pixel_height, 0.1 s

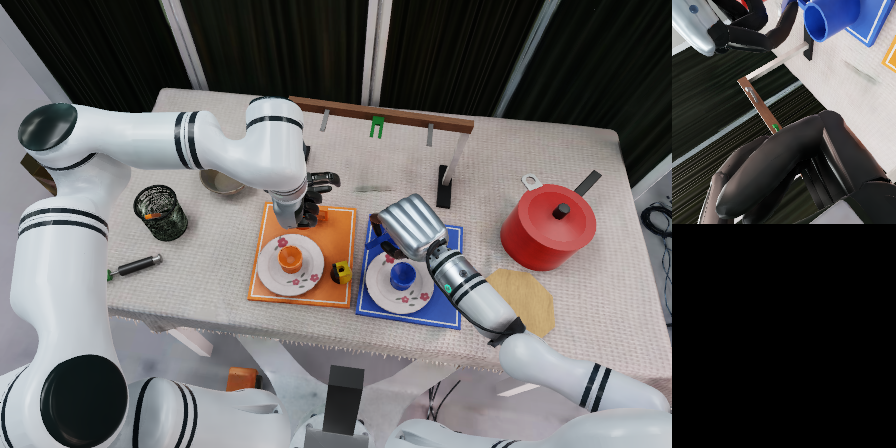R 84 700 342, -58 81 2, -47 -35 81, 11, tips -19 103 109, -40 114 133, -37 79 86, -44 88 62, -63 86 55. L -2 619 405, 74 34 59, -53 83 19, 25, tips 4 94 112, 25 117 141, 24 83 82, 40 84 70, 57 81 61. Camera 834, 0 88 47, 100 0 0

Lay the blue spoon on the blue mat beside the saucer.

R397250116502483488489t500500500i500500500 L334185215500500500506t500500499i500500500m500500500
